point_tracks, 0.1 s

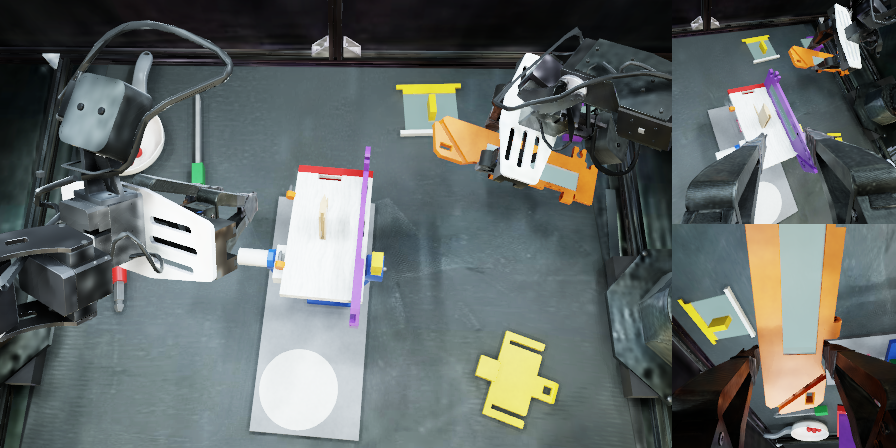R 191 -98 799, -16 22 96, -27 93 -25, 48. L -89 -20 537, 54 -31 78, 84 21 -49, 29. Camera 868, -1 -35 -94
0: (531.0, 109.3, 0.683)
1: (493.1, 122.5, 0.807)
2: (481.9, 170.9, 0.790)
10: (116.4, 248.6, 0.443)
11: (253.2, 205.6, 0.525)
12: (209.0, 194.4, 0.549)

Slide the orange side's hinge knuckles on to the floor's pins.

0: (524.6, 102.5, 0.621)
1: (464.1, 124.1, 0.736)
2: (462.3, 142.9, 0.732)
10: (167.5, 266.2, 0.436)
11: (288.9, 190.7, 0.512)
12: (243.5, 193.1, 0.539)
